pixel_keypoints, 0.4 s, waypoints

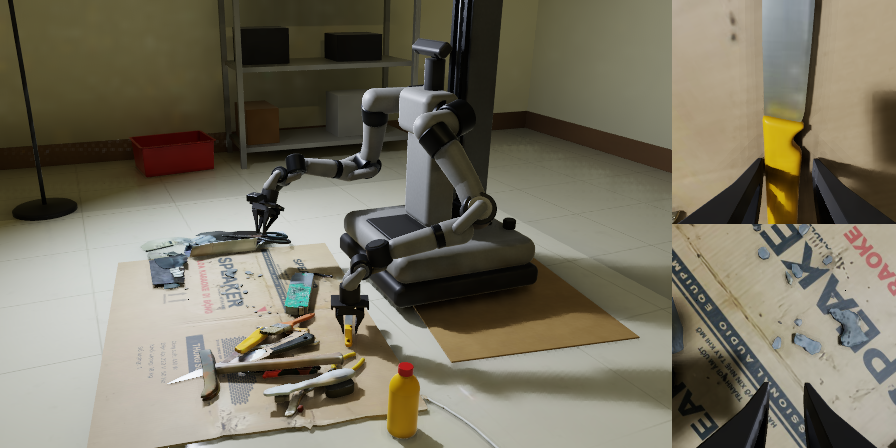R -245 20 2072, -21 97 -13, -91 -15 38, 21. L 37 289 1730, 0 94 35, 100 0 0, 31. Camera 879, 0 -94 -34

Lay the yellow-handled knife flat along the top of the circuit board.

R434457500432511499419508501 L514596499517655500509655500
